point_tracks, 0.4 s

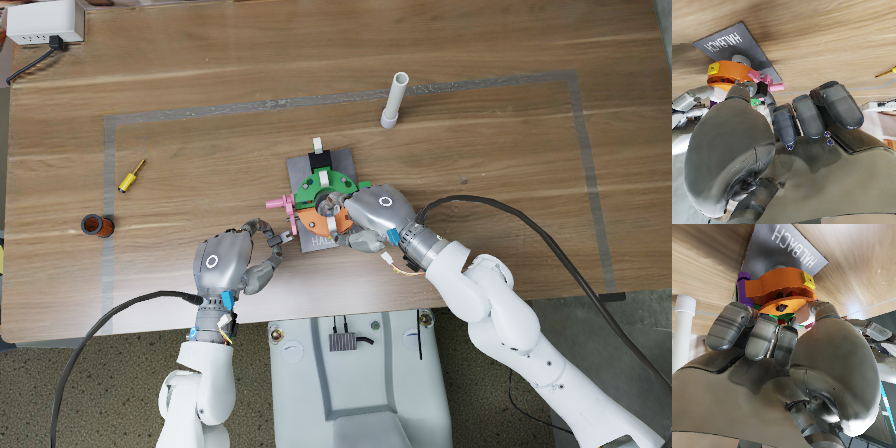R -6 0 777, -49 18 85, 18 98 -11, 24, tips -54 -144 235, -53 -176 234, -27 -142 136, -6 -143 132, 16 -145 128. L -110 31 762, 43 -15 89, -49 -87 9, 12, tips -44 158 223, -44 178 224, -21 153 128, -1 156 123, 20 157 118. Camera 888, 0 -16 -99
0: (369.8, 210.1, 0.675)
1: (330.7, 212.4, 0.779)
2: (334.9, 235.8, 0.775)
3: (-0.054, -0.144, 0.235)
4: (-0.053, -0.176, 0.234)
5: (-0.027, -0.142, 0.136)
6: (-0.006, -0.143, 0.132)
7: (0.016, -0.145, 0.128)
10: (231.4, 255.8, 0.655)
11: (270.5, 233.4, 0.764)
12: (279.0, 249.0, 0.761)
13: (-0.044, 0.158, 0.223)
14: (-0.044, 0.178, 0.224)
15: (-0.021, 0.153, 0.128)
16: (-0.001, 0.156, 0.123)
17: (0.020, 0.157, 0.118)

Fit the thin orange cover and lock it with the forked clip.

0: (369.8, 210.0, 0.675)
1: (331.3, 215.8, 0.779)
2: (334.3, 232.3, 0.775)
10: (243.0, 250.3, 0.665)
11: (281.0, 231.4, 0.774)
12: (286.4, 241.0, 0.772)
